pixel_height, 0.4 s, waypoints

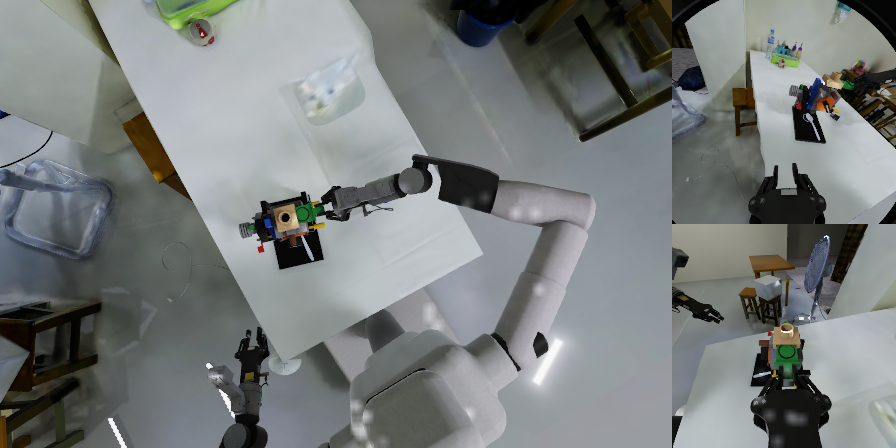R -46 1087 96, -85 49 -21, -24 0 97, 16. L -230 1172 -232, -4 59 81, 94 -25 23, 26. Camera 1318, -1 100 5, 100 1 0

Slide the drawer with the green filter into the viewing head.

R316211231500500500484 L254334146500500500501
